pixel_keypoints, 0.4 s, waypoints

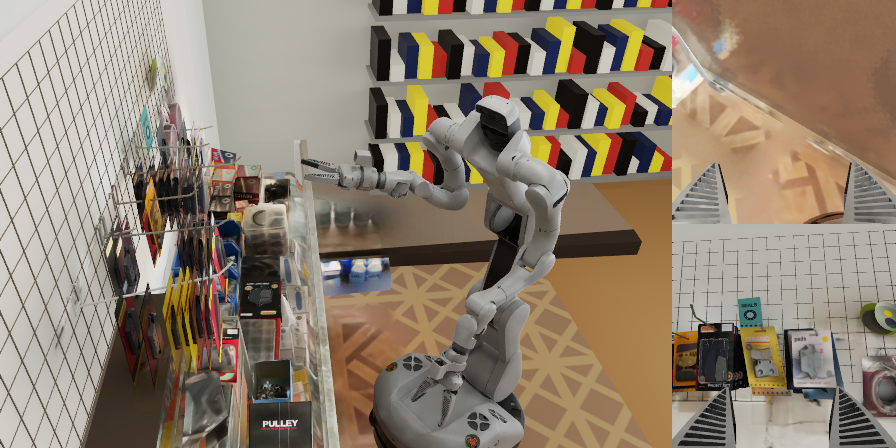R -96 -180 1940, -95 -13 -28, -16 -56 82, 95. L 308 624 1969, -37 90 23, -62 -43 66, 119. Base. Camera 1446, 0 -83 -56

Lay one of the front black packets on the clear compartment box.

R505426500473432498469405502 L607734500 B514489522
